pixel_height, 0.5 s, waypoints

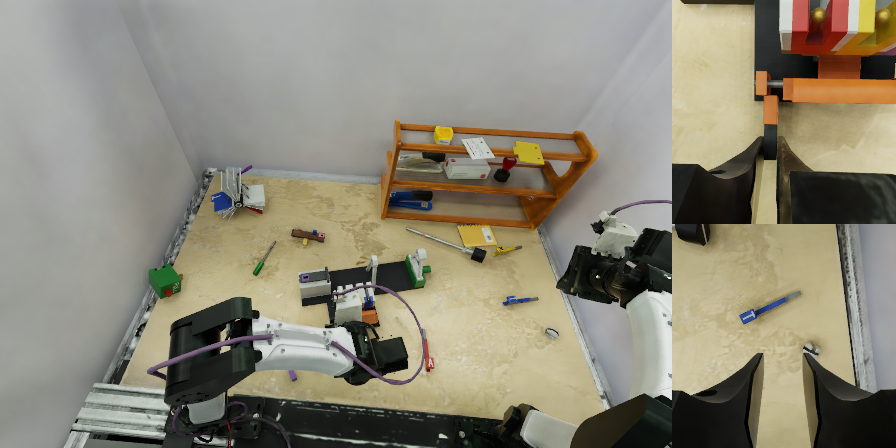R 521 630 334, 17 75 64, 97 0 -25, 31. L 26 779 256, -13 72 68, 99 3 17, 9. Camera 819, 1 79 62, 100 -2 0

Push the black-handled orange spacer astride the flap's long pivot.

R570284190500500500501 L343339045501500499491
